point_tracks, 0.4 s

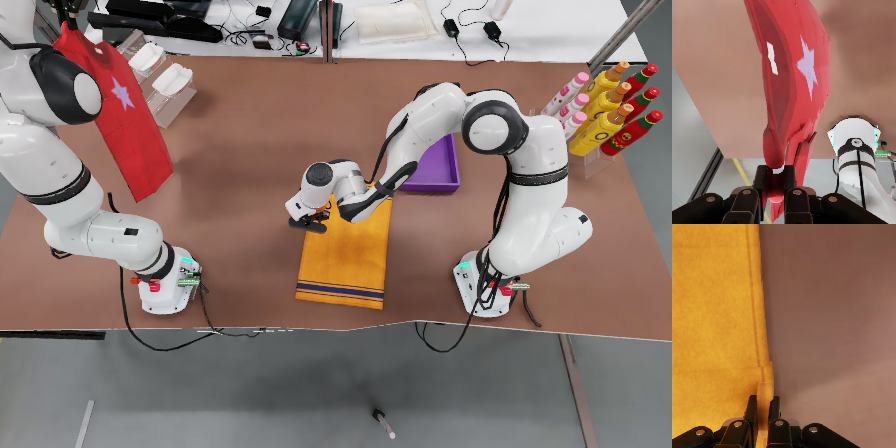R -96 -18 1151, -16 34 93, -97 -21 -9, 11. L -632 -475 746, -24 73 64, 97 24 10, 11. Camera 1088, 1 -36 -93
0: (312.6, 206.0, 1.039)
1: (313.7, 219.9, 1.152)
2: (305.2, 218.1, 1.149)
10: (51.0, -42.2, 0.670)
11: (74.8, 24.3, 0.748)
12: (60.8, 20.3, 0.745)

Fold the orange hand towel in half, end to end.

0: (319.7, 202.9, 1.008)
1: (314.7, 216.1, 1.119)
2: (309.1, 214.7, 1.115)
10: (51.0, -42.3, 0.670)
11: (72.4, 23.6, 0.747)
12: (63.2, 21.0, 0.745)
